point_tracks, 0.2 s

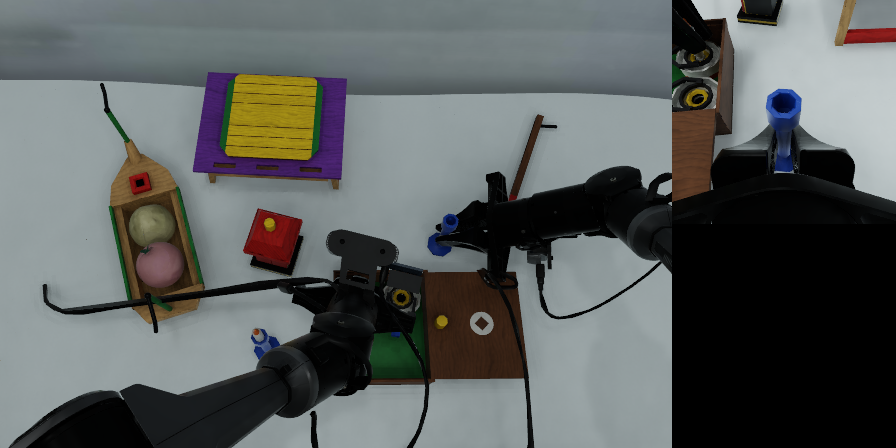R 152 15 795, -76 16 63, 10 -93 36, 11. L 30 86 758, 12 -16 98, -97 -24 8, 10. Camera 791, 0 -36 -93
0: (533.7, 220.3, 0.720)
1: (447.3, 245.4, 0.790)
2: (448.1, 224.2, 0.801)
10: (350.0, 320.5, 0.641)
11: (347.6, 287.8, 0.759)
12: (370.2, 293.6, 0.757)

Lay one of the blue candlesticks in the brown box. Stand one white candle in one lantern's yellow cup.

0: (533.0, 221.7, 0.719)
1: (446.8, 243.0, 0.791)
2: (447.3, 229.2, 0.798)
10: (350.9, 321.3, 0.647)
11: (352.8, 290.7, 0.766)
12: (367.7, 294.4, 0.764)
